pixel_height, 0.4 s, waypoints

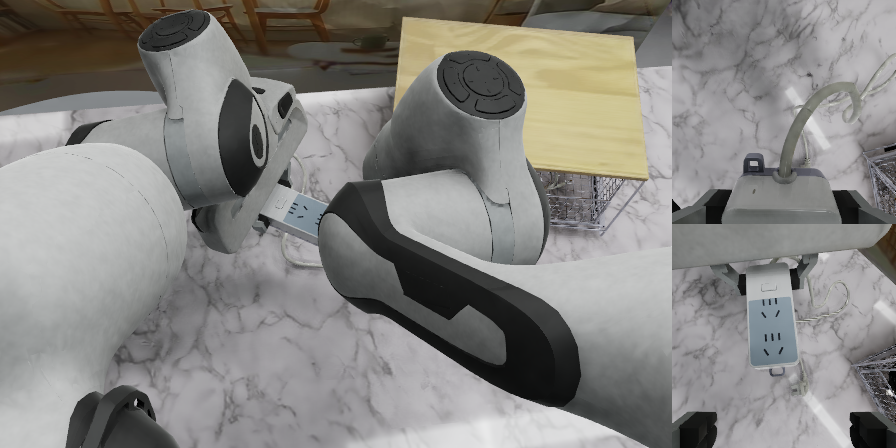R 42 664 347, -24 97 11, 51 3 86, 74. L -80 726 397, 23 97 -11, 42 0 91, 48. Camera 960, 0 89 45, 100 0 0

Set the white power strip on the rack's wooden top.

R334218272497490499502 L272203234500500500458
